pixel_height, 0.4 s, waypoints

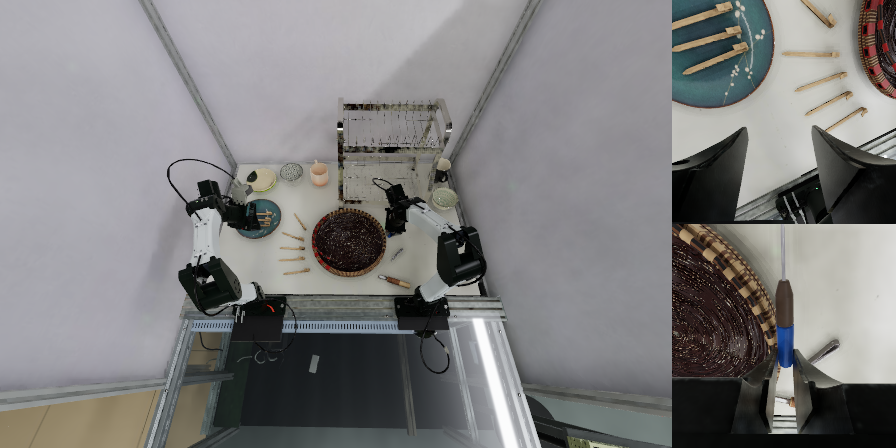R 209 900 476, -3 95 30, 99 7 -12, 14. L -335 796 462, 36 81 46, 92 -22 -34, 61. Camera 979, -2 87 50, 100 2 0

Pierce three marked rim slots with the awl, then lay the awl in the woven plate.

R384231100530450481486 L252225183500500500499
